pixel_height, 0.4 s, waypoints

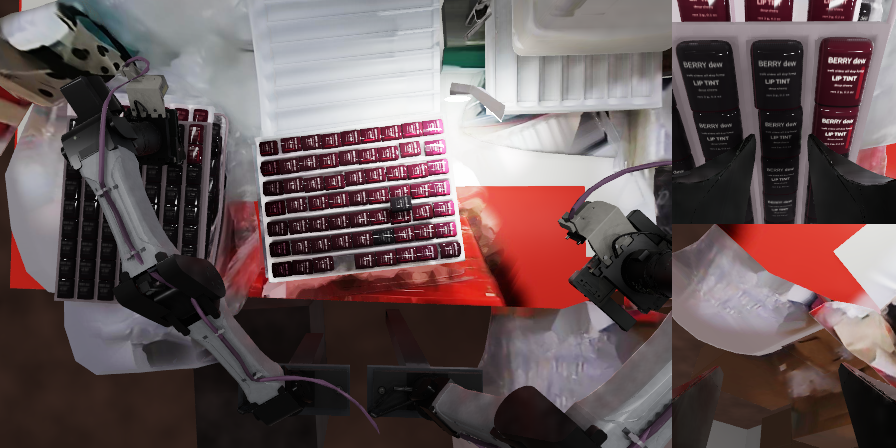R 393 658 -68, -1 100 -2, 69 2 73, 87. L -381 811 175, 4 95 30, 100 -2 -5, 37. Camera 939, -6 100 4, 100 6 0

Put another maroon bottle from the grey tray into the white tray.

R621284281500500500501 L165149160504500502499
